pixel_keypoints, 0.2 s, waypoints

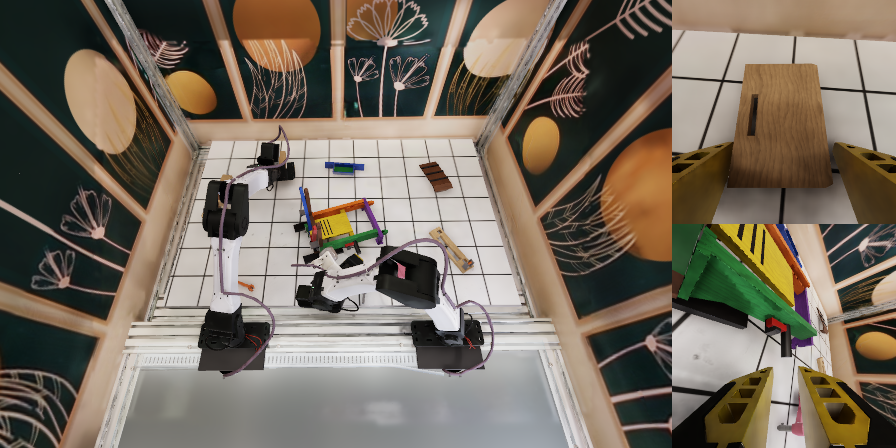R 53 111 957, 34 -52 78, 55 -56 -62, 22. L -230 -203 1195, -5 -22 97, 100 -8 4, 92. Camera 951, -1 -51 -86

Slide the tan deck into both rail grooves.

R504594500514558497520550503 L436422507456416506424420506
